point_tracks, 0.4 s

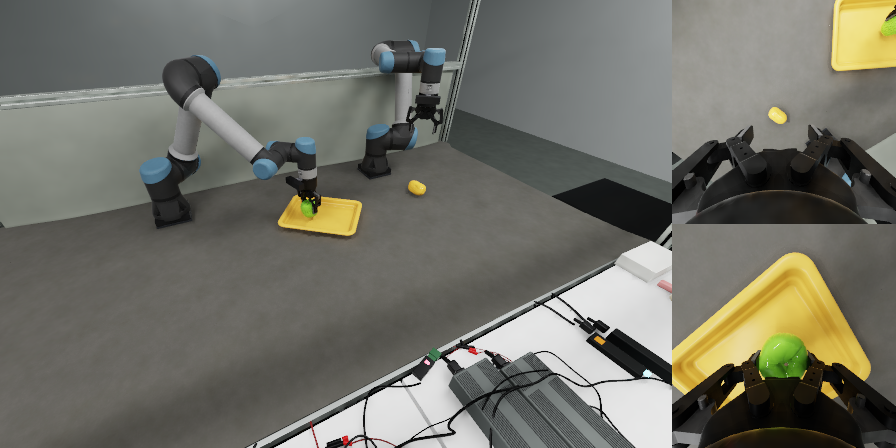R -115 -72 1270, 0 80 60, -67 -44 59, 62. L 368 -395 1240, 1 80 60, -96 -15 22, 85. Camera 760, 0 -80 -60
0: (308.2, 183.1, 1.199)
1: (315.7, 211.3, 1.246)
2: (304.0, 203.7, 1.295)
10: (427.1, 101.9, 1.168)
11: (409.7, 130.6, 1.252)
12: (435.0, 132.5, 1.228)

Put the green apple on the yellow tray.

0: (308.1, 185.0, 1.205)
1: (317.0, 214.2, 1.245)
2: (302.2, 204.3, 1.307)
